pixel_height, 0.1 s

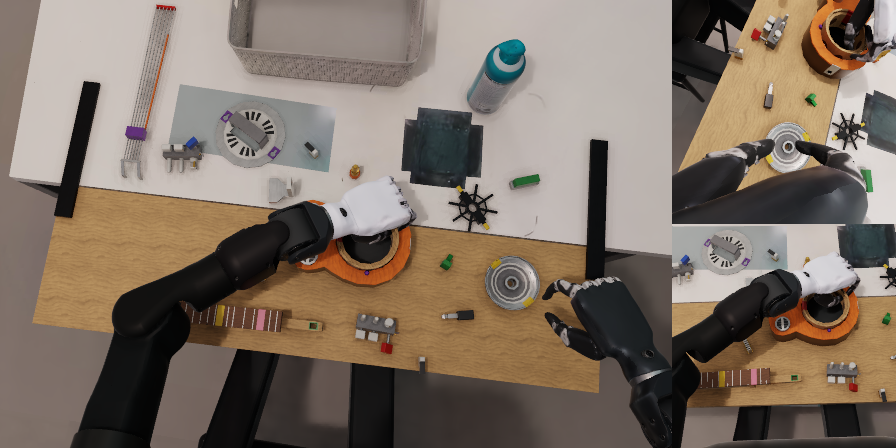R 310 864 55, -52 85 14, -18 -26 95, 19, tips -16 97 167, -16 141 177, -33 104 137, -39 104 115, -53 104 115. L 102 970 189, 35 86 -37, 91 -21 36, 9, tips 42 113 146, 40 154 143, 50 116 106, 63 116 91, 86 113 82. Camera 1038, 0 98 20, 100 0 0

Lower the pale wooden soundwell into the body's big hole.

R547307173500500500505t500500500i500499500 L395231065500501500491t500500500l500500500
